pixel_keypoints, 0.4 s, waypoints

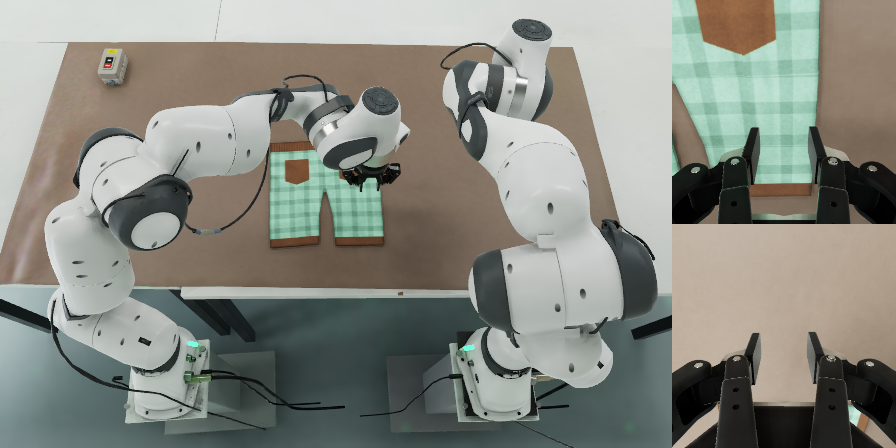R 338 -200 1135, -1 41 91, 7 91 -40, 39. L 84 -94 1189, 1 39 92, 100 -2 0, 40. Camera 1123, 0 -41 -91

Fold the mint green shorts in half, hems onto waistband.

R655330500637363499642390501 L550418537555453533535454532
